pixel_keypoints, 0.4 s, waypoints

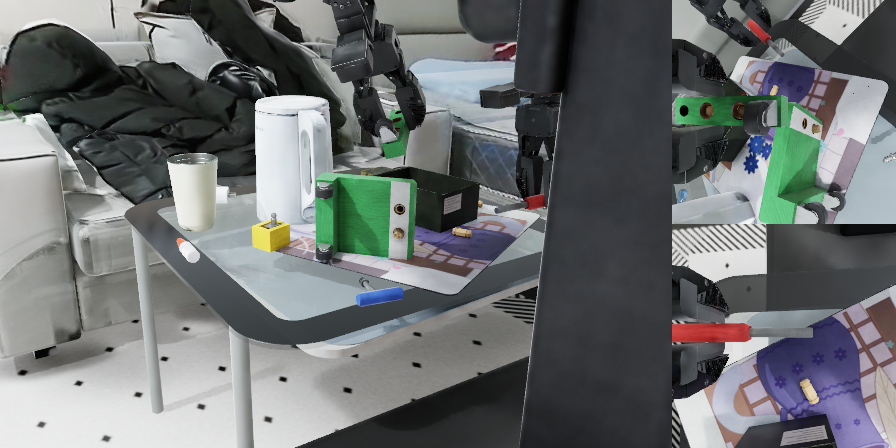R 352 -42 1074, 5 96 26, -52 -20 83, 21. L 98 -155 995, 35 70 62, -93 19 32, 30. Camera 387, 0 -94 -33

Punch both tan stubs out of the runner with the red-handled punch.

R685313589688411574679412556 L546253531569341529579332541
